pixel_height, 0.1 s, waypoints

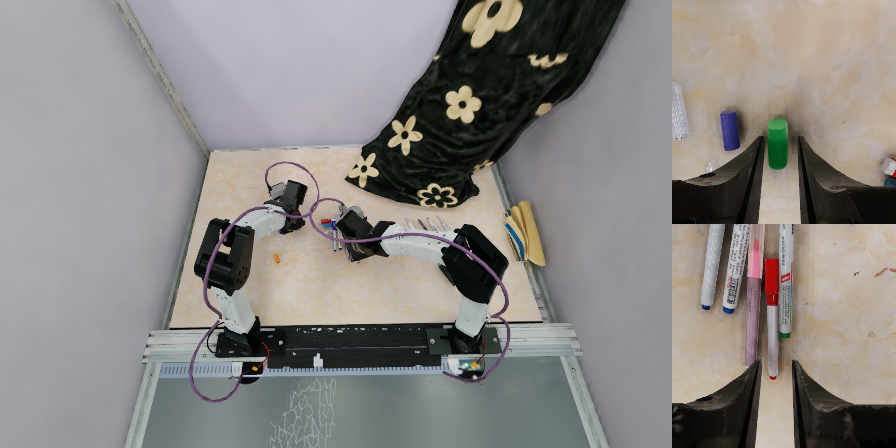R 38 929 430, -19 87 46, 93 1 36, 27. L -186 945 544, -21 83 51, 90 -4 44, 28. Camera 963, -3 87 50, 100 3 0

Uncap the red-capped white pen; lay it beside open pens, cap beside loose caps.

R358254024498500498499 L290230006494499503501
